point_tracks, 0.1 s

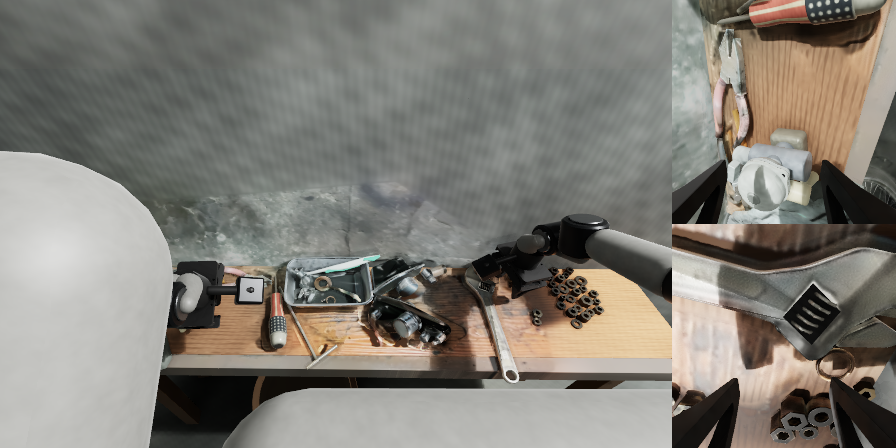R 395 139 761, 1 71 71, -23 -68 69, 57. L -224 139 609, 0 34 94, 3 94 -34, 59. Base. Camera 671, -1 -70 -71
0: (529.3, 250.4, 0.677)
1: (518.5, 298.6, 0.735)
2: (498.8, 271.4, 0.788)
10: (186.2, 289.9, 0.496)
11: (211.8, 322.1, 0.596)
12: (215.9, 278.2, 0.622)
base: (0.000, 0.000, 0.000)

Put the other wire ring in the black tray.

0: (526.7, 252.0, 0.681)
1: (516.3, 300.1, 0.738)
2: (496.5, 272.6, 0.792)
10: (186.1, 290.0, 0.496)
11: (211.7, 322.5, 0.595)
12: (215.9, 277.8, 0.622)
